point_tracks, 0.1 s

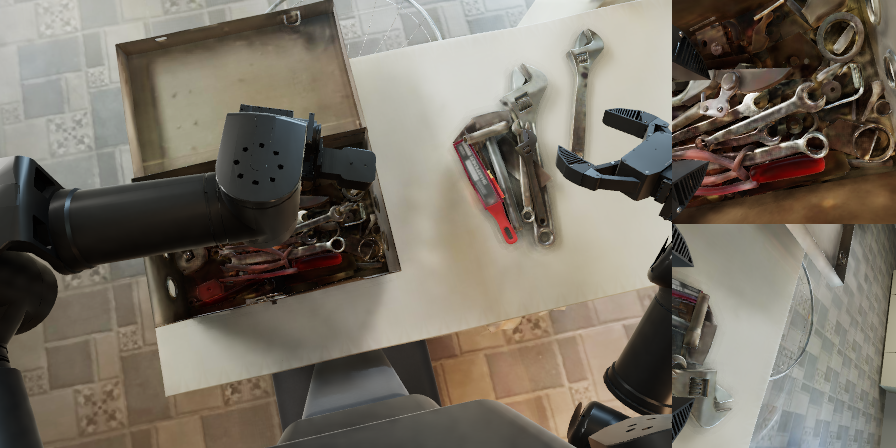R 374 -148 604, -49 -58 65, 81 -58 10, 94. L -90 -24 661, -11 35 93, -6 93 -35, 67. Camera 772, 0 -14 -99
0: (650.9, 166.7, 0.525)
1: (545.4, 150.6, 0.598)
2: (599.6, 110.5, 0.609)
10: (282.6, 178.8, 0.550)
11: (281.3, 234.2, 0.646)
12: (286.8, 187.7, 0.677)

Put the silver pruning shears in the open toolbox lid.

10: (287.3, 176.2, 0.555)
11: (284.1, 231.8, 0.650)
12: (289.5, 186.8, 0.682)
